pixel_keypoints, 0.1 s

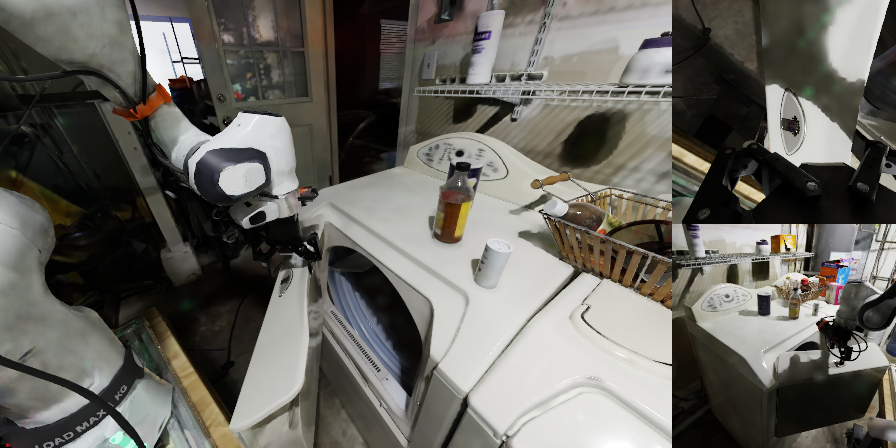R -104 114 568, 4 85 52, 100 -1 -6, 88. Camera 356, -4 -85 -52

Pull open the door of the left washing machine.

R452505496436570495482570498
